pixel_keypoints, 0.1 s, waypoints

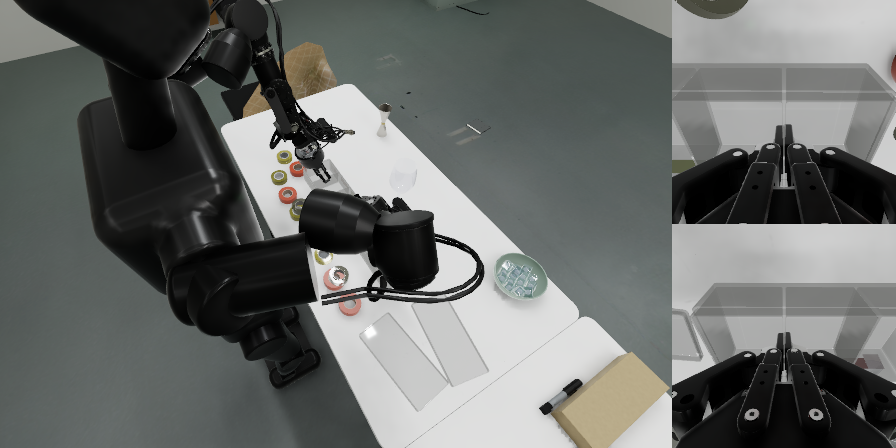R 137 88 889, 29 40 87, -48 -73 49, 3. L -33 -143 1060, 30 40 87, -47 -72 50, 3. Camera 846, 0 -57 -82

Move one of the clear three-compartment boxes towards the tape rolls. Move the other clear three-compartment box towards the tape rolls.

R530514528540542527538536522 L476401500489432498490436502
